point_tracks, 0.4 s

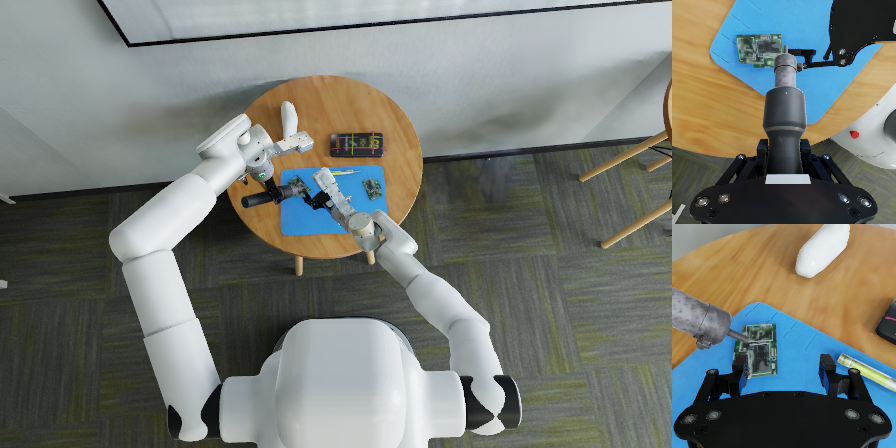R -57 -101 1363, -50 -48 72, 80 -58 16, 55. L -167 -76 1262, 6 36 93, 62 72 -31, 29. Camera 1319, -2 -30 -95
0: (336.9, 208.0, 1.276)
1: (305.1, 196.1, 1.357)
2: (326.4, 181.2, 1.369)
10: (263.6, 174.2, 1.151)
11: (278.1, 201.5, 1.255)
12: (267.3, 188.5, 1.270)

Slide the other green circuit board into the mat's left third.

0: (358.3, 213.7, 1.273)
1: (326.9, 197.3, 1.352)
2: (349.3, 184.3, 1.363)
10: (263.5, 174.2, 1.151)
11: (274.9, 197.6, 1.259)
12: (270.5, 192.3, 1.266)
